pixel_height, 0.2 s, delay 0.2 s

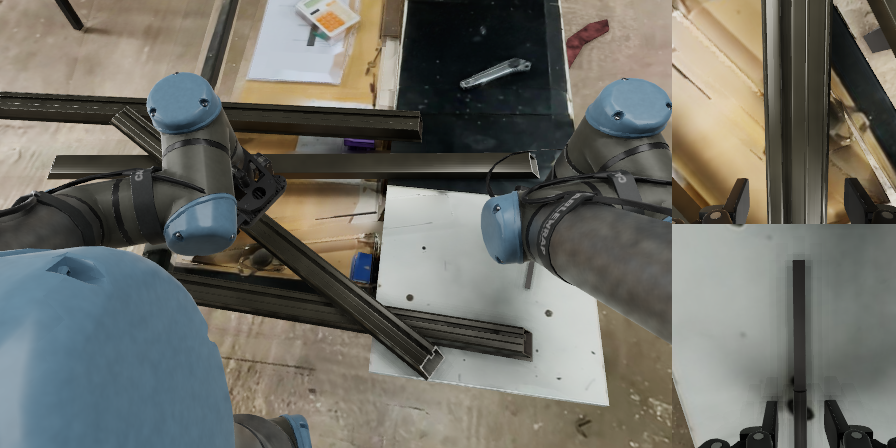R 304 731 352, -1 100 0, -95 0 33, 34. L -188 700 378, 2 100 6, -65 6 -76, 66. Camera 759, -5 89 45, 100 6 0

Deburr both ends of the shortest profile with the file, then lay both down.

R539232017500500500501 L250217047500500500501
